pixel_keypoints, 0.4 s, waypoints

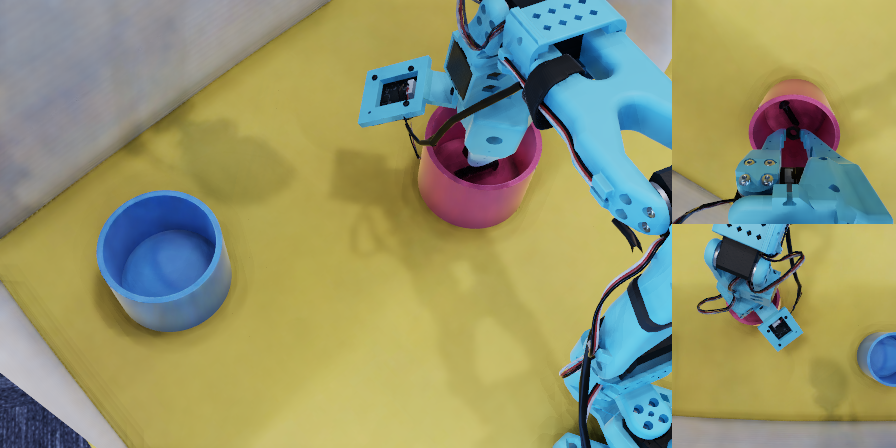R 100 -64 563, -2 37 93, -15 92 -37, 13. Camera 526, 0 -45 -89

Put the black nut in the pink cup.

R678209507645327509639414496
